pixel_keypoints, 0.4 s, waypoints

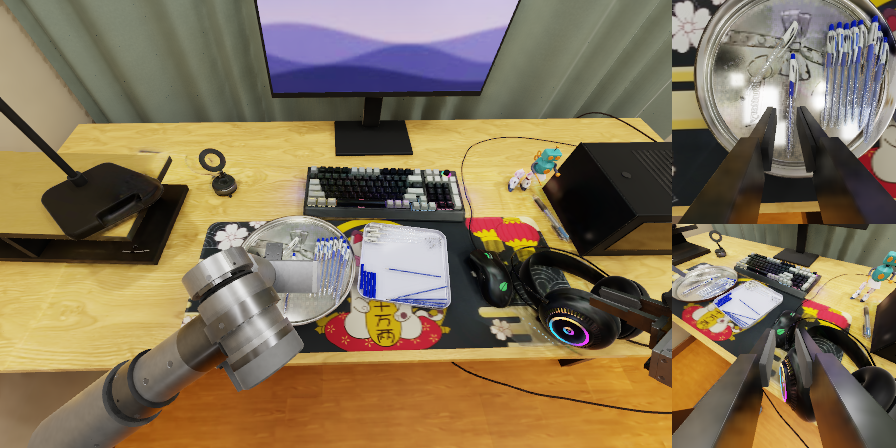R 384 107 422, -44 -23 87, 84 -44 31, 17. L -101 98 549, 0 19 98, 100 1 0, 16. Camera 567, 0 -58 -81

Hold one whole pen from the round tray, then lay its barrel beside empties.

R809587717704562668715547664 L431578501453580500437579500
